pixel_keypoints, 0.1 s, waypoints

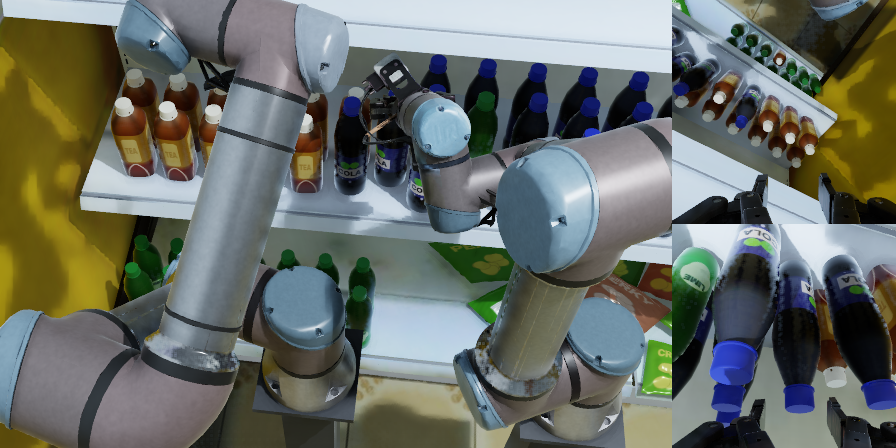R 115 -214 1436, -10 -28 95, -99 11 -7, 55. L -190 -261 1104, -22 15 96, -89 38 -27, 45. Camera 1792, 0 -57 -82

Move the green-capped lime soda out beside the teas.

R584331496591310495551315496 L363151500332219499381194501
